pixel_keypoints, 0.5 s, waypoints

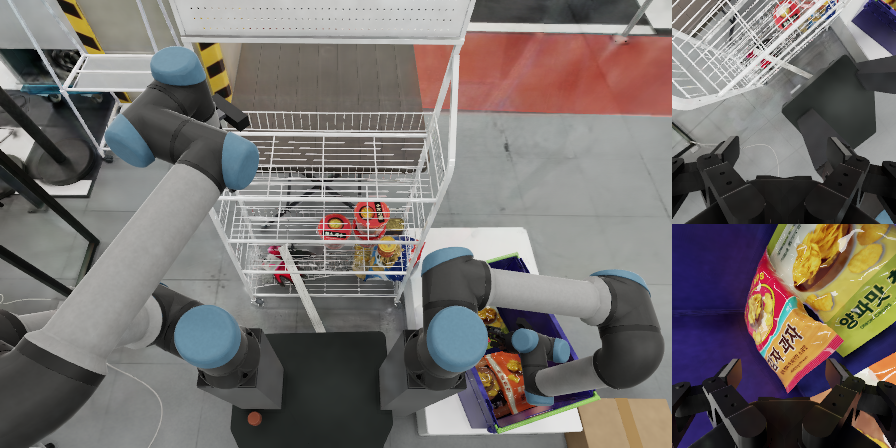R 575 434 1545, -53 8 85, 66 66 35, 85. L -254 -103 879, -1 51 86, 75 58 -33, 85. Camera 1024, 2 -49 -87

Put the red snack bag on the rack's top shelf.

R675677507640658506654681507
